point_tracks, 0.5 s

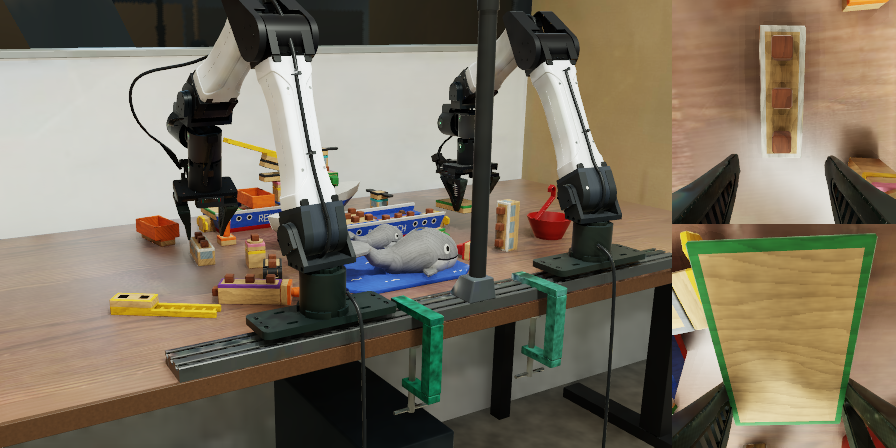R 288 -43 1511, 1 98 21, 87 -12 48, 63. L -235 11 1254, -8 88 47, 94 -9 34, 55. Camera 379, 0 -97 -24
0: (470.4, 148.7, 1.486)
1: (453.8, 206.2, 1.491)
2: (483.7, 202.2, 1.531)
10: (204.7, 169.2, 1.197)
11: (225.8, 228.4, 1.266)
12: (183.9, 232.4, 1.241)

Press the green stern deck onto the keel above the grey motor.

0: (474.0, 154.5, 1.491)
1: (459.1, 211.4, 1.500)
2: (484.1, 207.8, 1.535)
10: (204.7, 169.1, 1.197)
11: (225.9, 228.3, 1.266)
12: (183.8, 232.3, 1.241)
